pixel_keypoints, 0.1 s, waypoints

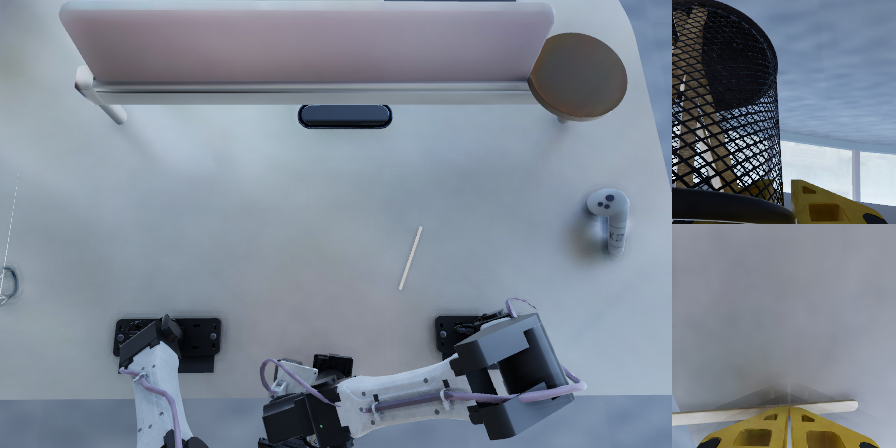R -12 282 786, -4 10 99, 12 -99 10, 0. L -78 393 846, 21 -47 86, -98 -16 15, 7. Camera 846, 1 -26 -97

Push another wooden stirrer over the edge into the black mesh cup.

R494781499495762497495745498 L443867499458788499466791500
